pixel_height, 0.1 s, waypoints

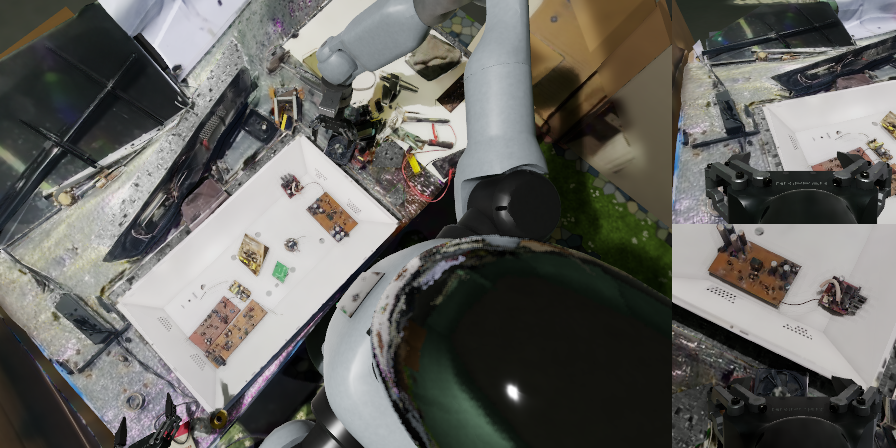R -12 983 461, -8 97 -25, -95 0 32, 94. L -415 853 -209, -38 60 70, 88 -1 48, 102. Camera 1076, 0 97 22, 100 0 0

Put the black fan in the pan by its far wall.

R339138094500502500501
